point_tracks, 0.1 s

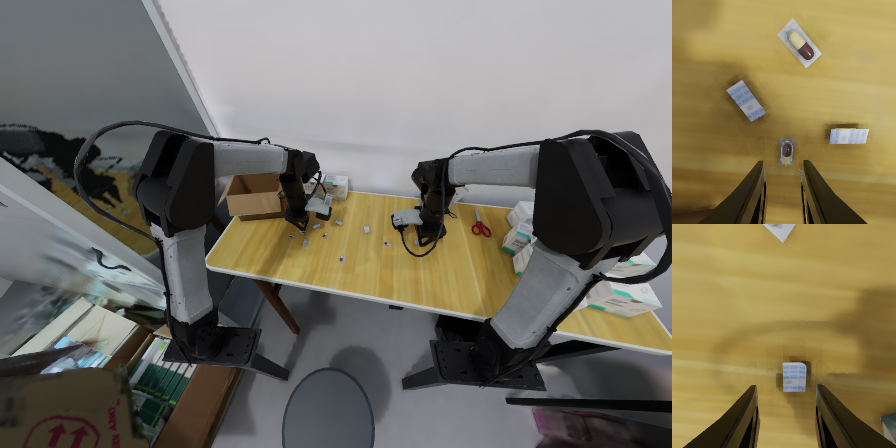R 261 44 631, 4 67 74, 6 -74 67, 37. L -107 1 678, 7 65 75, -6 76 -65, 25. Camera 553, -4 -65 -76
0: (433.4, 210.3, 0.542)
1: (423.4, 246.0, 0.612)
2: (419.2, 231.2, 0.650)
10: (295.7, 197.1, 0.588)
11: (302.4, 229.7, 0.664)
12: (304.6, 219.4, 0.693)

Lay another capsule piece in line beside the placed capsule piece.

0: (433.3, 210.1, 0.542)
1: (423.4, 245.9, 0.612)
2: (419.2, 231.0, 0.650)
10: (294.6, 197.8, 0.589)
11: (299.7, 230.7, 0.663)
12: (302.6, 220.2, 0.694)
